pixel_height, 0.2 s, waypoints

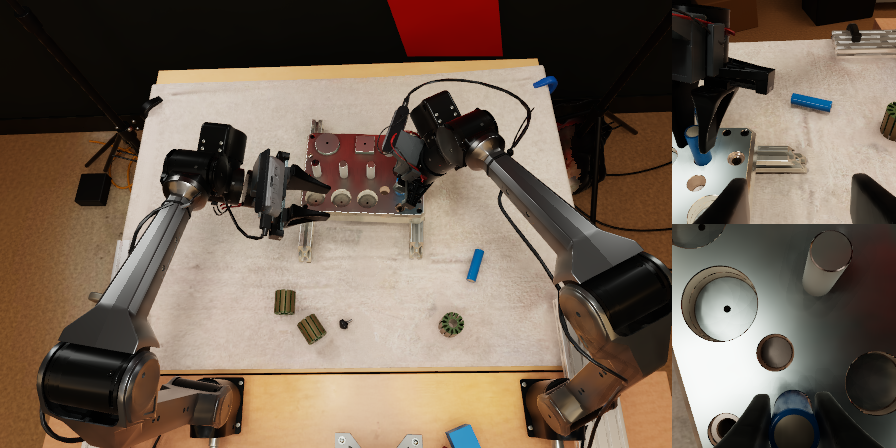R 76 766 393, -38 92 14, 34 0 94, 18. L -65 654 304, 91 42 -3, -3 -1 -100, 42. Camera 870, -6 92 38, 100 6 0

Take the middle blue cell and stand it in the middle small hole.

R402183104500500500482 L322203216500500500499
